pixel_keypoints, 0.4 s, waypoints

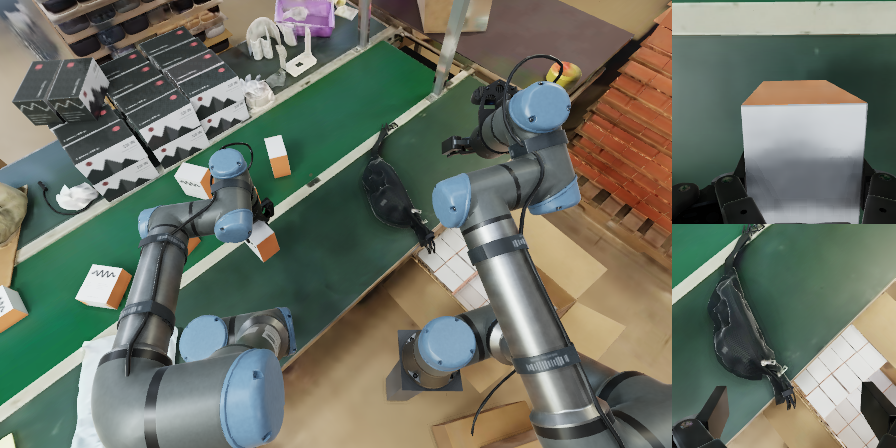R 304 -163 853, 0 3 100, 100 -1 0, 88. L -226 24 1054, 1 49 87, 73 -60 33, 63. Camera 1094, -2 -50 -87

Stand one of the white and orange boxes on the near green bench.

L449497558460520546448533559
